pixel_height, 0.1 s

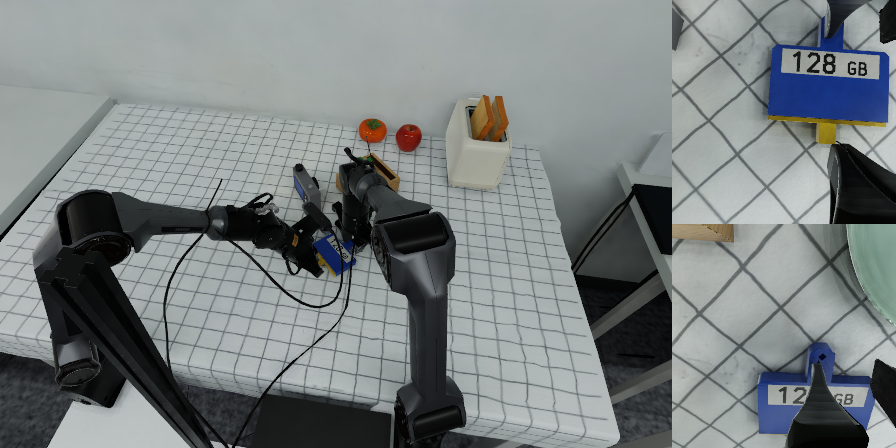R 48 733 525, 1 100 0, 62 0 -79, 37. L -48 726 473, 35 90 25, 60 -1 -80, 0. Camera 766, 0 78 62, 100 -1 0

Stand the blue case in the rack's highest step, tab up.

R366239061510498510501 L308263040497500506500
